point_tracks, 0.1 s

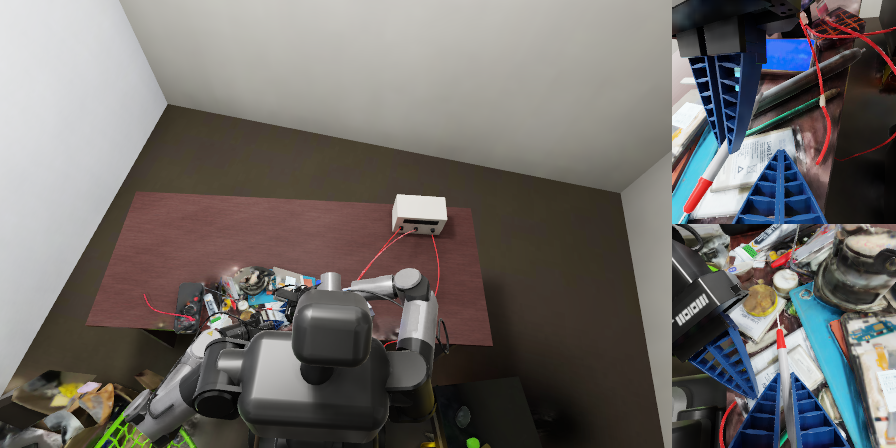R -196 312 1368, -67 33 67, 14 -83 54, 9. L -205 362 1371, 75 -12 65, 30 94 -18, 0. Camera 1399, 2 -50 -87
0: (302.2, 303.4, 1.287)
1: (281.3, 313.3, 1.360)
2: (283.1, 305.6, 1.376)
10: (250.7, 333.0, 1.293)
11: (280.9, 325.7, 1.370)
12: (279.3, 320.3, 1.373)

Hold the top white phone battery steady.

0: (301.9, 304.0, 1.293)
1: (281.5, 312.6, 1.368)
2: (282.6, 307.4, 1.379)
10: (250.2, 333.3, 1.294)
11: (280.3, 326.1, 1.371)
12: (278.8, 320.7, 1.374)
